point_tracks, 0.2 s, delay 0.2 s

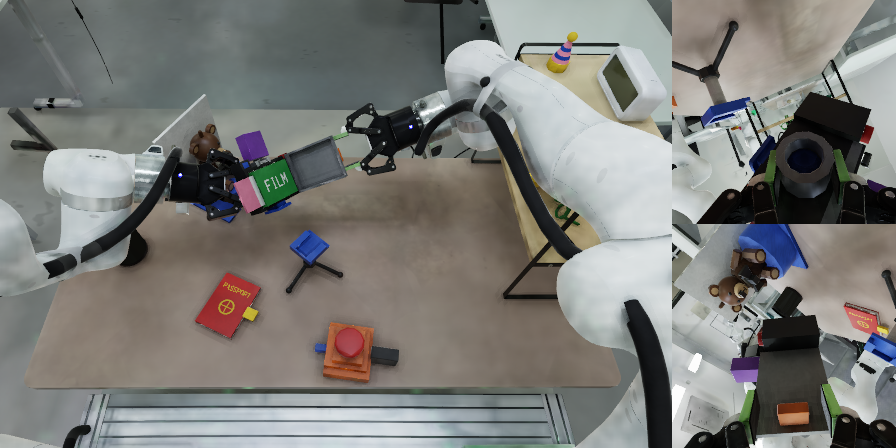R 8 -142 849, -92 34 16, 37 91 19, 59. L -162 -72 844, 90 4 44, -5 -98 21, 47. Camera 879, 2 -53 -85
0: (396.2, 131.2, 0.830)
1: (332.7, 135.2, 0.842)
2: (347.2, 172.0, 0.857)
10: (193.0, 182.9, 0.791)
11: (255.2, 172.3, 0.851)
12: (255.7, 204.2, 0.837)

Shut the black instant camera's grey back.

0: (386.7, 138.3, 0.757)
1: (318.9, 141.4, 0.785)
2: (334.6, 181.0, 0.800)
10: (192.9, 183.0, 0.790)
11: (255.4, 181.9, 0.846)
12: (255.5, 194.8, 0.840)
